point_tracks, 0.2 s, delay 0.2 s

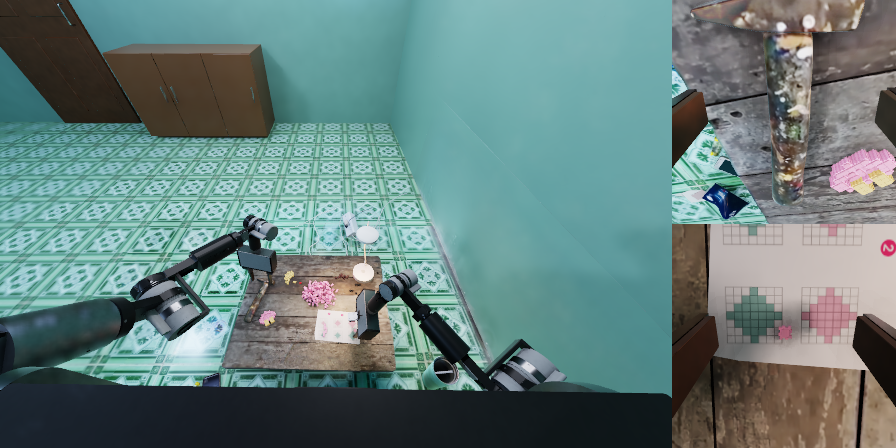R 73 386 863, -26 66 70, 1 -72 69, 61. L -317 239 972, -6 83 55, 98 16 -15, 73. Base. Camera 940, 0 -69 -73
0: (366.7, 314.1, 0.779)
1: (356.0, 337.8, 0.835)
2: (354.9, 315.6, 0.891)
10: (257.7, 259.1, 0.906)
11: (271.7, 282.3, 0.965)
12: (251.3, 278.0, 0.979)
base: (0.000, 0.000, 0.000)

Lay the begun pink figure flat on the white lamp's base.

0: (348.3, 314.0, 0.776)
1: (339.1, 338.3, 0.831)
2: (339.8, 316.1, 0.888)
10: (257.6, 259.1, 0.906)
11: (271.7, 282.4, 0.965)
12: (251.2, 278.0, 0.979)
